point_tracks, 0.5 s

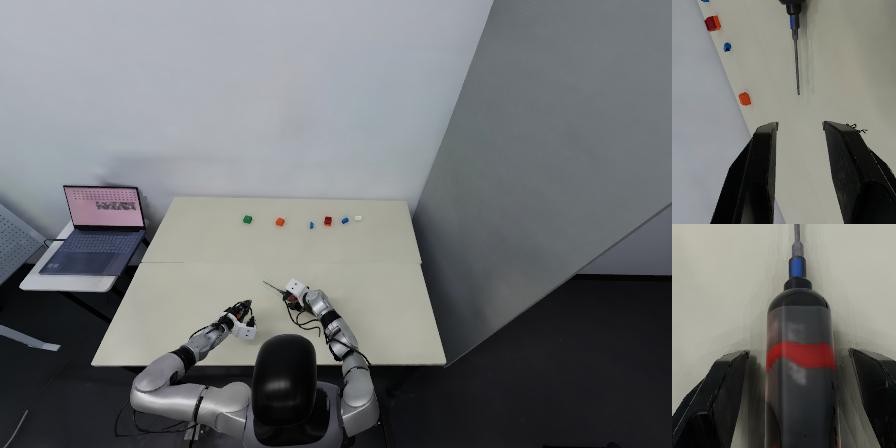R -164 287 1050, -63 20 75, 49 -65 58, 56. L -299 278 938, 33 -26 91, -36 86 37, 25. Camera 1004, 3 -65 -76
0: (310.8, 299.0, 0.960)
1: (287.4, 306.9, 1.028)
2: (298.9, 290.9, 1.073)
10: (224.1, 326.3, 0.829)
11: (247.0, 310.1, 0.946)
12: (250.1, 300.3, 0.929)

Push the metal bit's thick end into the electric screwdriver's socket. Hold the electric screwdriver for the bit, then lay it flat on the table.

0: (311.4, 295.7, 0.936)
1: (287.1, 303.9, 1.003)
2: (299.1, 287.2, 1.048)
10: (224.1, 326.3, 0.829)
11: (246.9, 310.1, 0.946)
12: (250.1, 300.3, 0.929)
